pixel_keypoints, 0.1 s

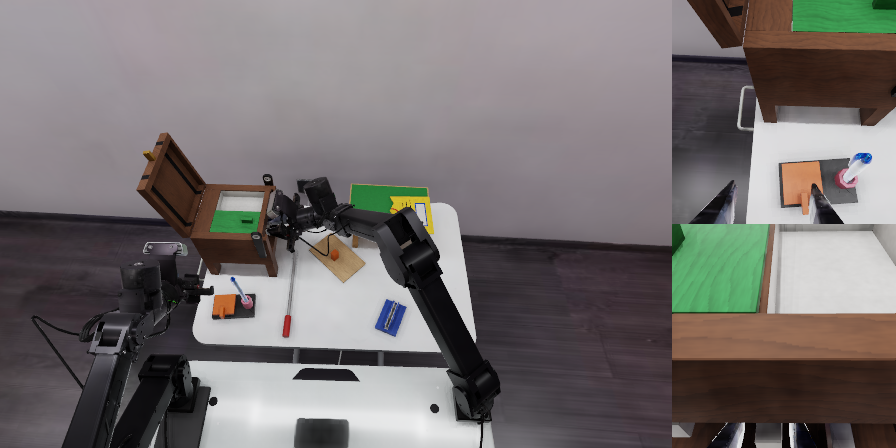R -176 10 1075, -91 20 36, 5 -82 57, 24. L -322 115 873, 5 -23 97, 100 1 -4, 37. Camera 1007, -2 -57 -82

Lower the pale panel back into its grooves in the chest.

R482489493439511492441493488 L324615500362581500338580500
